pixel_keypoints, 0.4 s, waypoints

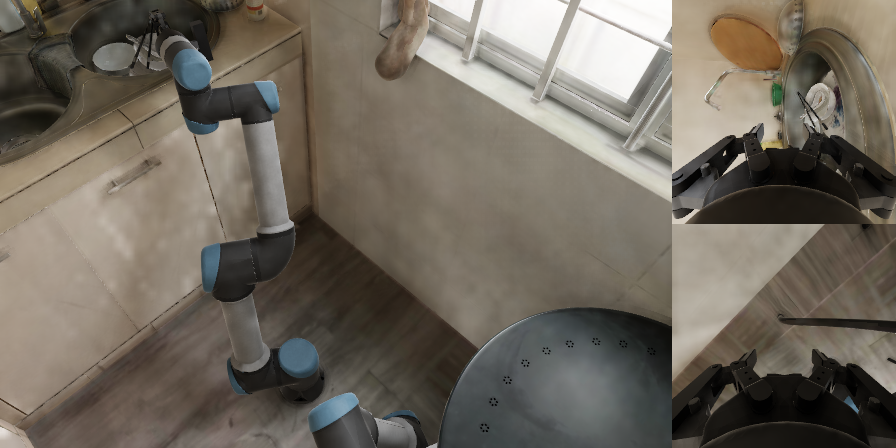R 467 438 1392, -1 58 81, 6 81 -58, 85. L -441 -480 1298, -48 -55 68, 12 73 67, 61. Camera 1693, 0 -59 -81

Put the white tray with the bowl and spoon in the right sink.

R687720500 L339235479331236484317175467
